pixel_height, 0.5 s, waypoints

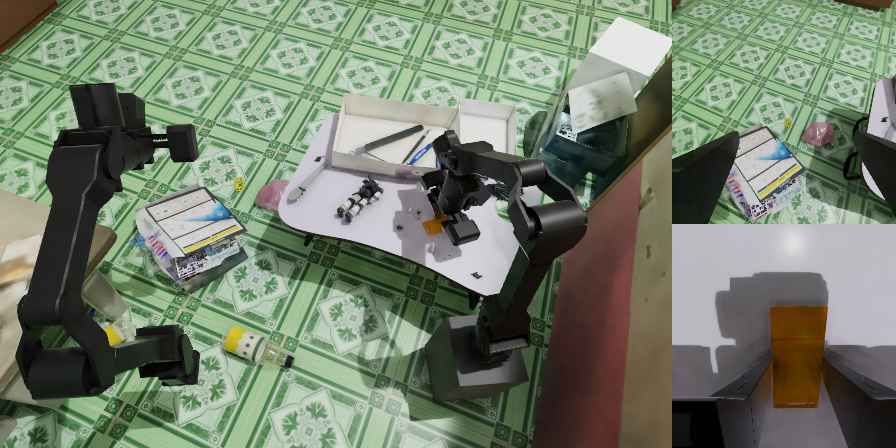R 246 861 491, 0 100 0, 30 0 -95, 33. L -336 584 512, -3 64 77, 100 -1 4, 86. Camera 873, -1 87 49, 100 1 0

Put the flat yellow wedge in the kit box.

R443220021500500500497 L156139289500500500500
